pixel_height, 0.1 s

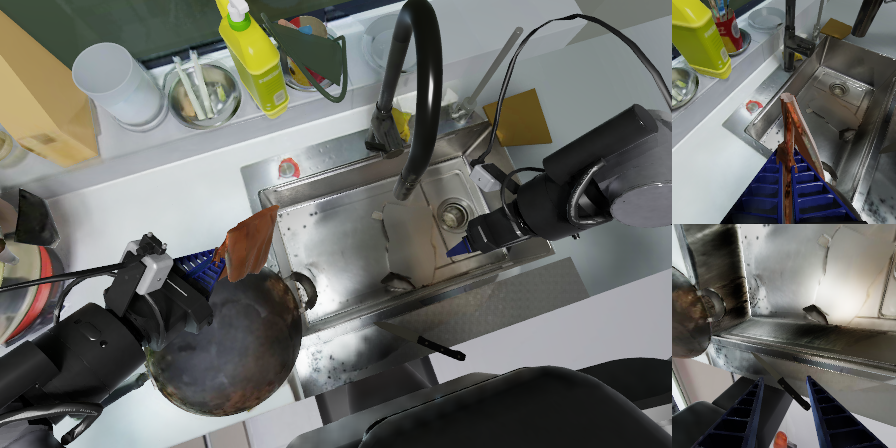R 221 581 84, -42 90 -13, 86 44 27, 44. L -163 470 64, 49 57 66, 80 -1 -59, 9. Camera 937, 0 97 22, 100 0 0

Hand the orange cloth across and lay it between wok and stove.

R457251349500498499501 L208260470499493500491
